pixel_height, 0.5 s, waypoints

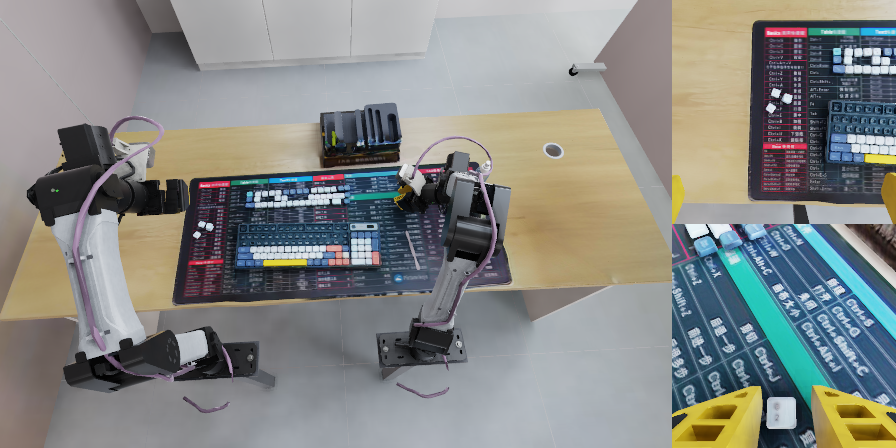R 172 901 550, -68 64 36, 44 -3 90, 25. L -370 615 374, -6 87 49, 100 2 8, 94. Camera 936, -1 89 45, 100 1 0

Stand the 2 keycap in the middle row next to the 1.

R399199020496500500501 L154198321500500500501
